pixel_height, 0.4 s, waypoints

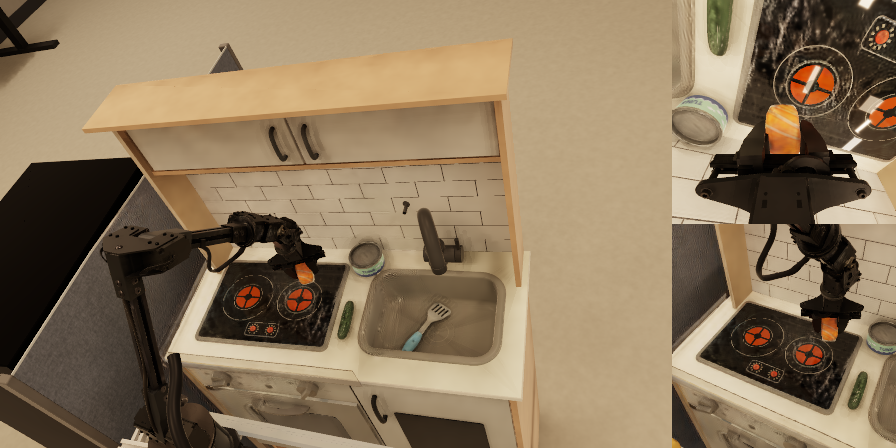R -298 780 663, -1 97 24, -100 1 -9, 31. Camera 916, -21 70 68, 96 29 0

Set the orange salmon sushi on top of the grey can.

R336253138499532500486
